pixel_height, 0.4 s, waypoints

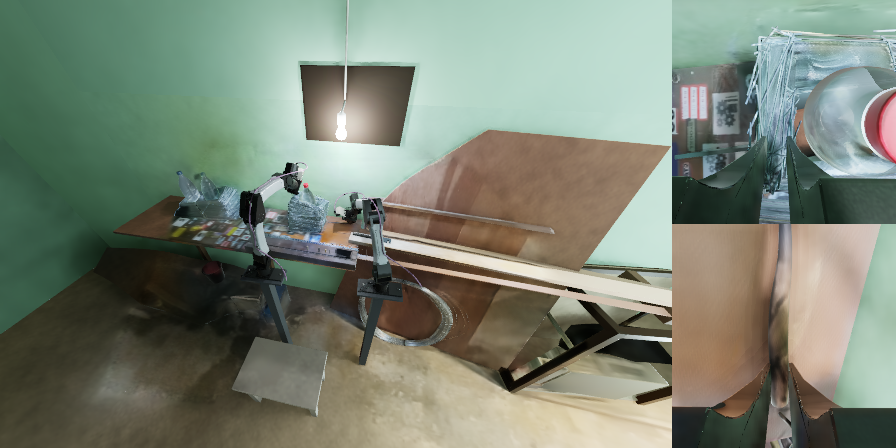R 98 914 1136, -40 84 35, 5 -36 93, 13. L -251 667 1127, 8 61 79, 95 20 -25, 15. Camera 934, 0 63 77, 100 0 0

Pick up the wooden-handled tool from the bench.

R351219076505500502487 L296192268500500499499
